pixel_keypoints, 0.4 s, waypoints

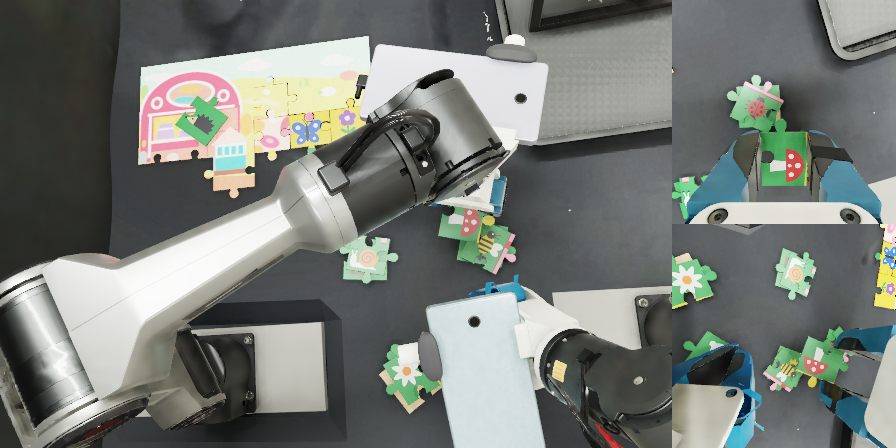R 157 93 647, -22 -9 97, -21 -97 -14, 0. L 142 -29 648, 26 4 96, 95 17 -27, 40. Camera 703, -16 -21 -96

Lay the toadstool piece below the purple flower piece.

R702672501644638501641612501 L588420500627427500578445498
